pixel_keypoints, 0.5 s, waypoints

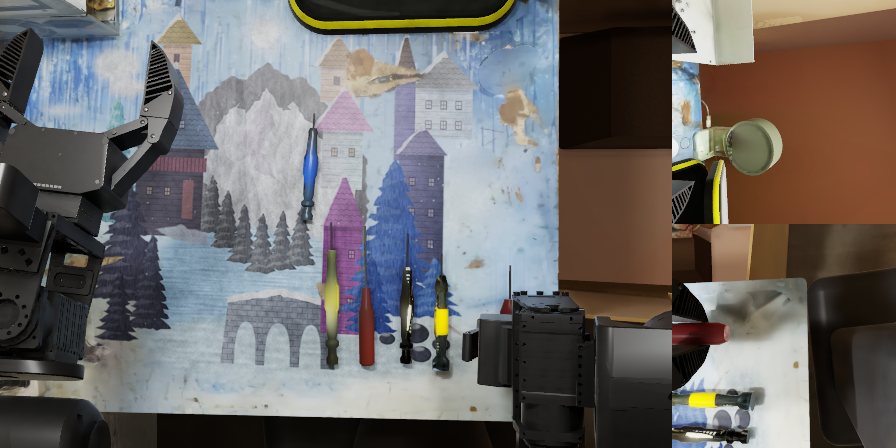R 168 103 798, 10 -1 100, -100 -1 10, 18. L -183 -154 647, 14 -96 24, 99 12 -10, 94. Camera 853, -9 1 -100

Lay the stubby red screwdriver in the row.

R696700534690671530669670527
